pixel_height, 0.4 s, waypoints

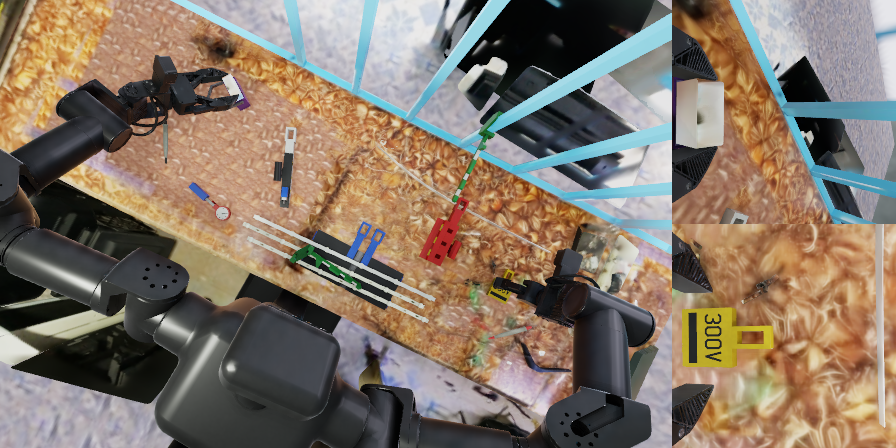R 508 955 -212, -4 99 -11, 89 -1 -45, 81. L -288 908 359, 73 58 37, 45 -1 -89, 60. Camera 996, 0 100 -2, 100 0 0

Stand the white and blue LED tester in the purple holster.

R508290041500500500499 L231088083500500500459
